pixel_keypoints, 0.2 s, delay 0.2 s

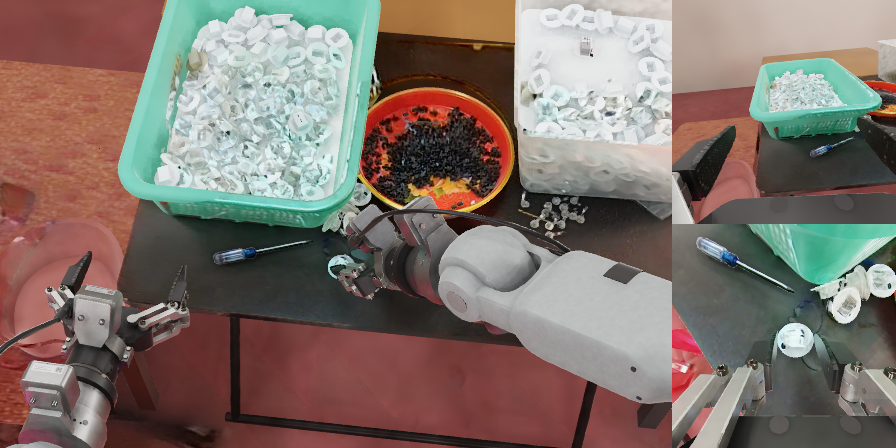R 13 49 1258, -45 1 90, 72 -58 37, 36. L -215 38 1070, 16 -67 72, 99 14 -9, 100. Camera 1095, 0 -53 -85

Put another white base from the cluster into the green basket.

R553561506502565511514552501
